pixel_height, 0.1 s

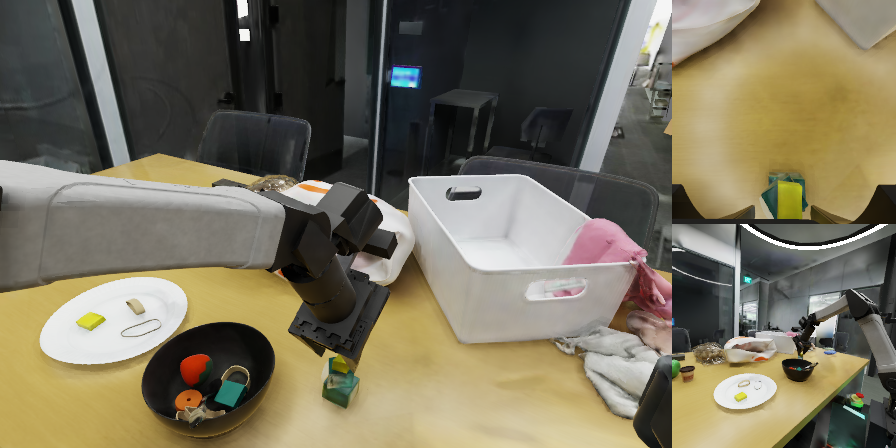R 6 405 387, 28 86 42, 85 -2 -53, 49. Camera 483, 1 46 89, 100 -1 0

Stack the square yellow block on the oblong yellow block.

R321327131501493499499
